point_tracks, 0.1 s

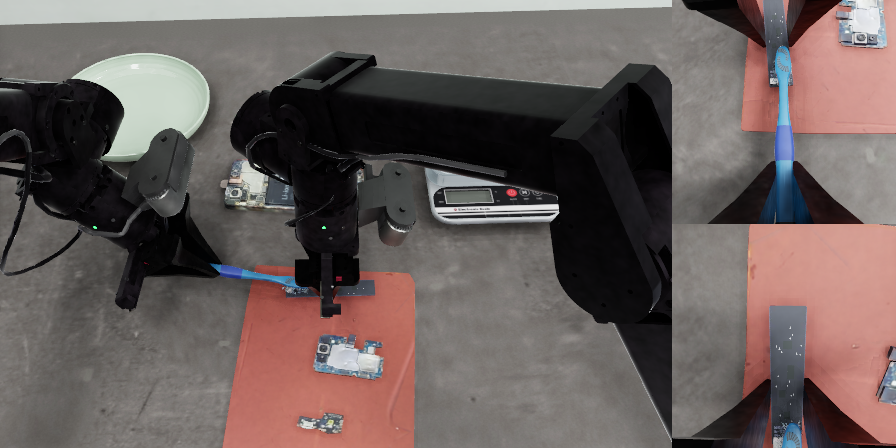R -10 61 720, 1 64 77, 2 77 -64, 19. L -130 42 697, 65 50 57, -6 79 -61, 10. Camera 612, 0 -63 -78
0: (323.7, 206.4, 0.628)
1: (326.3, 267.6, 0.732)
2: (326.6, 298.2, 0.707)
10: (107.3, 204.8, 0.629)
11: (204.4, 278.0, 0.688)
12: (209.5, 253.9, 0.706)

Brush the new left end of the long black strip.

0: (323.5, 206.4, 0.628)
1: (326.0, 269.3, 0.731)
2: (326.3, 296.5, 0.709)
10: (106.7, 212.8, 0.623)
11: (204.9, 281.9, 0.686)
12: (208.5, 265.2, 0.698)
